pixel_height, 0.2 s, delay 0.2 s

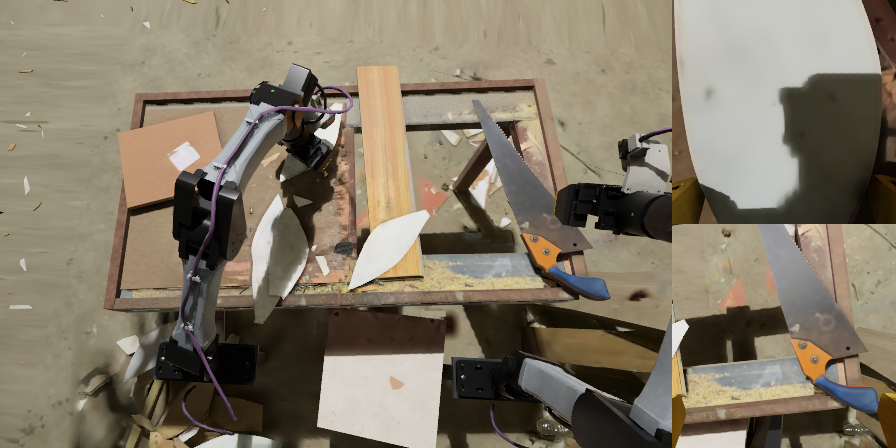R 406 594 221, 2 89 46, 100 1 -8, 93. L -73 846 447, 16 98 13, 78 -4 -62, 81. Camera 898, 0 95 30, 100 0 0

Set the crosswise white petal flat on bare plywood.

R598204305 L302155027500494506489
